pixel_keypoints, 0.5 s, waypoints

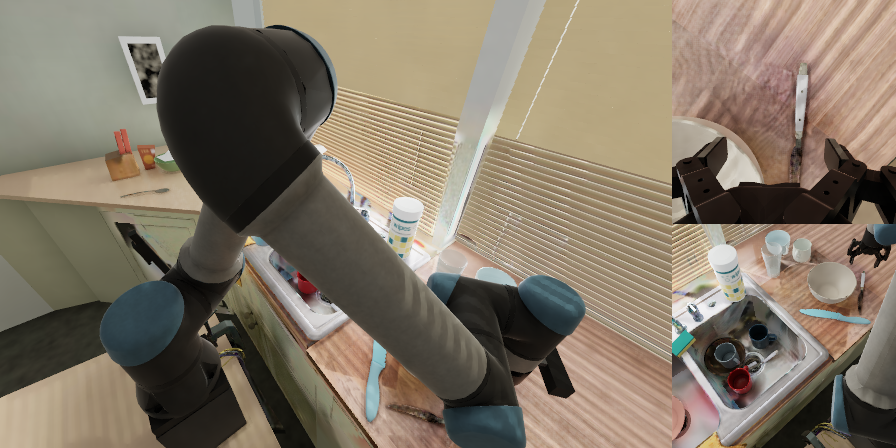R 285 335 537, -4 80 59, -24 57 -79, 85. Camera 874, 4 -80 -59

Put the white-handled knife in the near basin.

R671760494641755495650844495
